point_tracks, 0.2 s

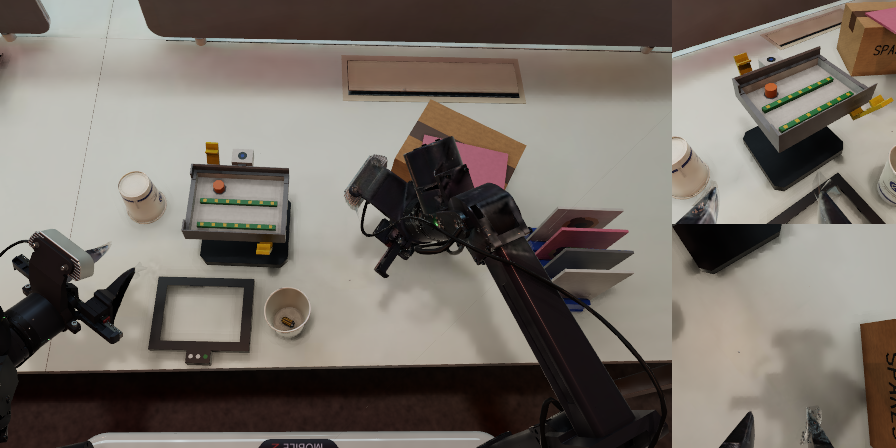R 80 -2 812, -33 3 94, 57 -79 22, 27. L -285 44 742, 51 -53 68, 82 54 -20, 49. Camera 957, 6 -41 -91
0: (431.0, 218.9, 0.699)
1: (382.0, 235.0, 0.807)
2: (399.4, 209.8, 0.817)
10: (43.8, 314.2, 0.661)
11: (141.4, 271.4, 0.735)
12: (102.7, 242.6, 0.749)

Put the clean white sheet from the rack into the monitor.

0: (454.1, 224.9, 0.697)
1: (408.2, 247.3, 0.807)
2: (423.3, 220.3, 0.818)
10: (43.9, 314.3, 0.661)
11: (141.7, 271.6, 0.736)
12: (102.6, 242.5, 0.749)
